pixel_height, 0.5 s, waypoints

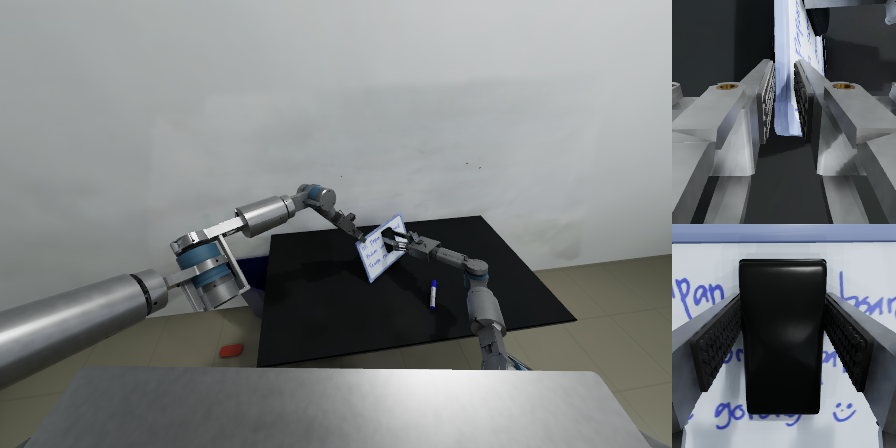R 237 702 644, -57 39 72, 78 -2 63, 51. L 107 660 589, 54 81 24, 64 -20 -75, 13. Base. Camera 844, 0 70 72, 100 0 0

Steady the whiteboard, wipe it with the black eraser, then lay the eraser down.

R379243142500500500460 L362239184500501500487 B500500499
